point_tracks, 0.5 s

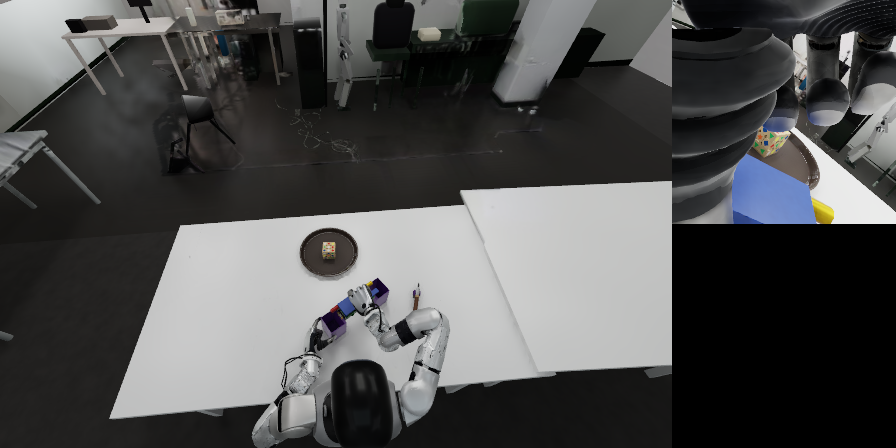R 88 266 955, 21 23 95, 62 72 -31, 66, tips -13 -63 135, -13 -145 130, 4 -79 86, 19 -84 84, 33 -87 74. L -28 384 986, 78 -15 61, -55 -63 55, 69, tips -18 59 138, -20 143 131, -1 79 85, 14 83 83, 28 83 77. Camera 1062, -2 -64 -77
0: (356.4, 301.3, 0.841)
1: (353.2, 290.2, 0.968)
2: (369.2, 310.0, 0.942)
3: (-0.013, -0.063, 0.135)
4: (-0.013, -0.145, 0.130)
5: (0.004, -0.079, 0.086)
6: (0.019, -0.084, 0.084)
7: (0.033, -0.087, 0.074)
10: (299.7, 344.0, 0.912)
11: (321.7, 320.0, 1.010)
12: (335.0, 340.8, 0.961)
13: (-0.018, 0.059, 0.138)
14: (-0.020, 0.143, 0.131)
15: (-0.001, 0.079, 0.085)
16: (0.014, 0.083, 0.083)
17: (0.028, 0.083, 0.077)

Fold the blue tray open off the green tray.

0: (375.5, 309.9, 0.846)
1: (364.6, 292.3, 0.965)
2: (378.3, 304.3, 0.965)
3: (-0.010, -0.072, 0.133)
4: (-0.010, -0.132, 0.132)
10: (299.6, 344.1, 0.913)
11: (324.4, 325.1, 1.000)
12: (331.5, 336.0, 0.974)
13: (-0.018, 0.058, 0.138)
14: (-0.020, 0.142, 0.132)
